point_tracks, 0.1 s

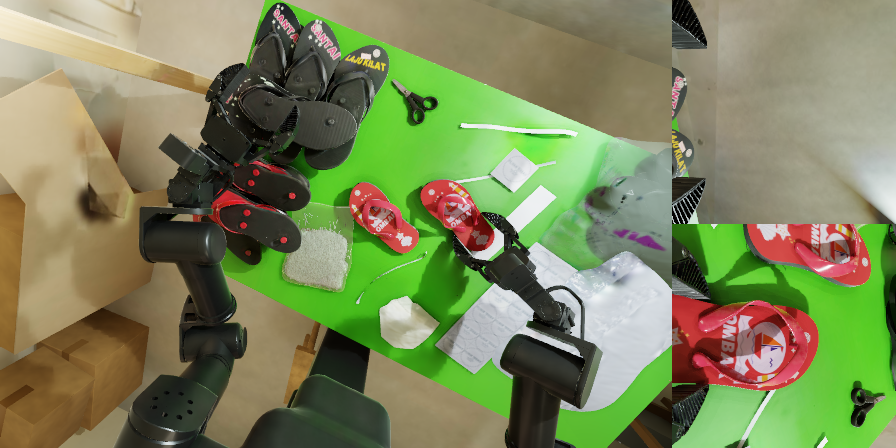R 314 8 740, -31 -63 71, 68 -67 -30, 75. L -102 -244 545, 63 -78 -6, 78 63 0, 105. Camera 781, -20 23 -95
0: (506.0, 264.8, 0.655)
1: (454.5, 241.0, 0.754)
2: (487.3, 213.7, 0.725)
10: (233.9, 137.4, 0.552)
11: (304.7, 104.7, 0.544)
12: (247.9, 59.0, 0.545)

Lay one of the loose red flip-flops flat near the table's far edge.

0: (509.0, 268.2, 0.637)
1: (459.7, 239.9, 0.733)
2: (485.3, 218.8, 0.711)
